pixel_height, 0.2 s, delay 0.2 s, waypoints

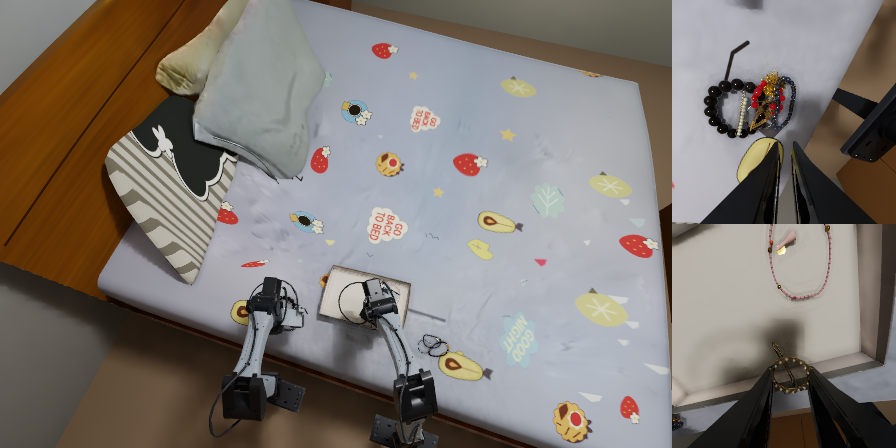R 138 1286 255, 4 99 11, 85 3 -52, 36. L -202 1272 233, 0 100 0, 5 0 -100, 15. Camera 1375, 0 90 43, 100 0 0

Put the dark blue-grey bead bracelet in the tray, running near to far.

R374315098502502501495 L276322103500521500499
